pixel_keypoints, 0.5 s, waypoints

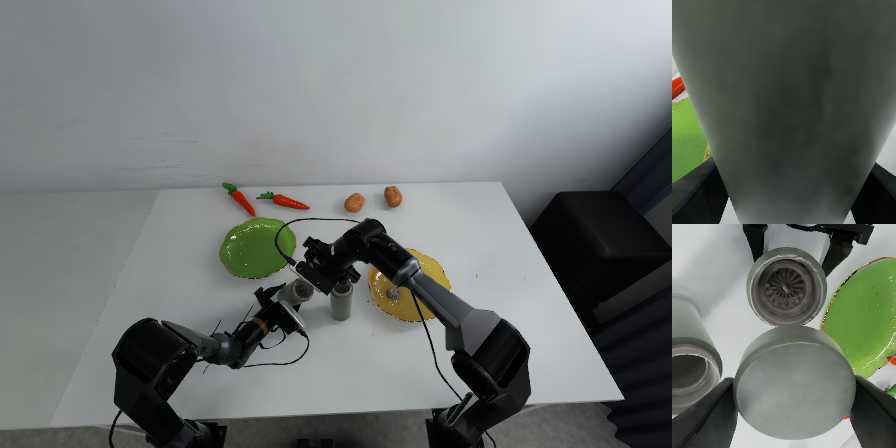R -37 106 721, -39 36 85, -79 -61 -10, 60. L -130 204 857, 45 -37 81, 64 77 0, 61. Camera 854, 0 -64 -77

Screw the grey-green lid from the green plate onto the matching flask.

R491576519479599515466584520 L427647500459615500450598500
